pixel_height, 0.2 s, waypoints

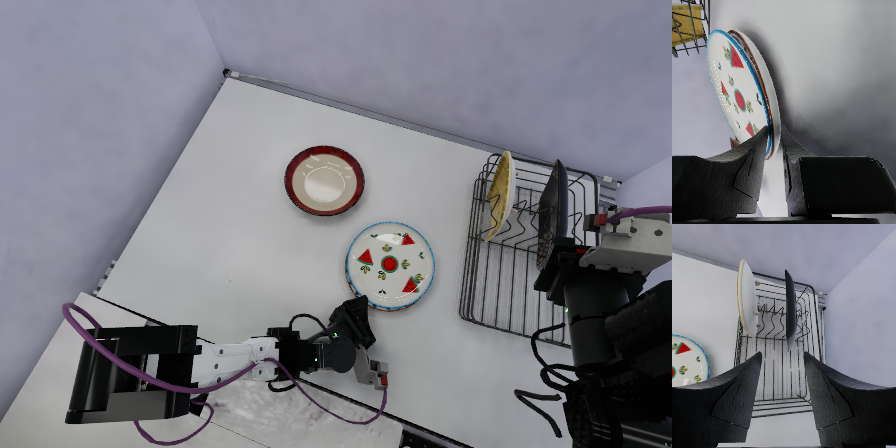R 338 440 113, 36 37 86, 92 -31 -25, 48. L 56 727 71, 75 52 42, -34 83 -44, 15. Camera 748, -1 94 34, 100 1 0

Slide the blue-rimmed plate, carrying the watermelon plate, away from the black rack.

R580272309503493510501 L355312030499498496485
